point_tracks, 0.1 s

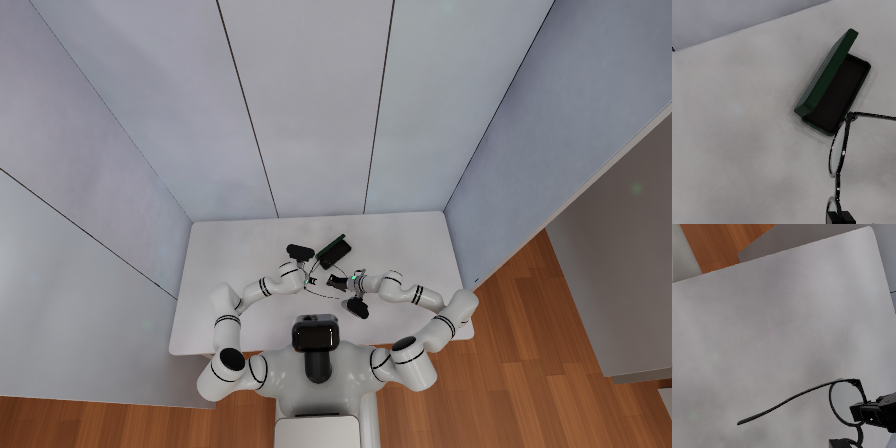R -26 225 1336, -60 12 79, -68 -60 -42, 0. L -113 215 1376, 6 19 98, 95 29 -12, 3. Camera 1474, 0 -48 -88
0: (349.1, 283.6, 1.241)
1: (331.1, 284.6, 1.340)
2: (327.5, 281.8, 1.331)
10: (302.3, 277.8, 1.259)
11: (309.9, 279.9, 1.375)
12: (304.3, 278.1, 1.378)

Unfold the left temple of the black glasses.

0: (357.6, 284.9, 1.240)
1: (339.0, 285.8, 1.340)
2: (335.4, 283.0, 1.331)
10: (302.2, 277.9, 1.259)
11: (309.4, 279.9, 1.375)
12: (304.6, 278.3, 1.378)
